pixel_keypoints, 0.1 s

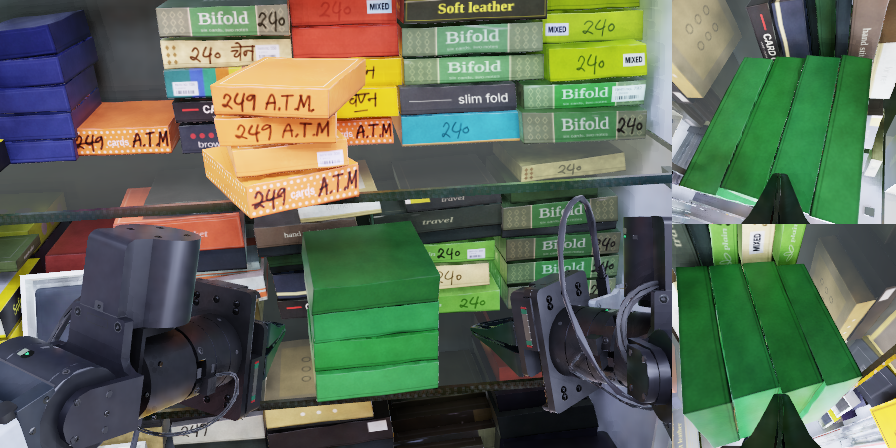R 137 95 648, -59 1 81, 19 97 13, 0. L -59 95 643, 44 -4 90, 11 -99 -10, 0. Camera 422, -3 -92 -39

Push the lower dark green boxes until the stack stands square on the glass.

R740684559630628549632658551 L366695577457640552455670554
